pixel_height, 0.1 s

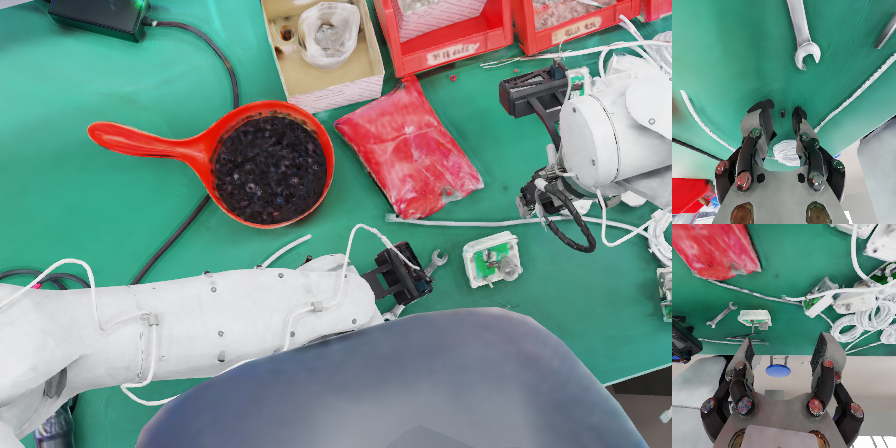R 251 905 204, 0 100 0, 95 0 30, 83. L -3 1028 62, 0 100 1, 48 1 -88, 23. Camera 1042, 0 98 19, 100 0 0

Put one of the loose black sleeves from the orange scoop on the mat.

R558197137500500500501 L333330015500500500501
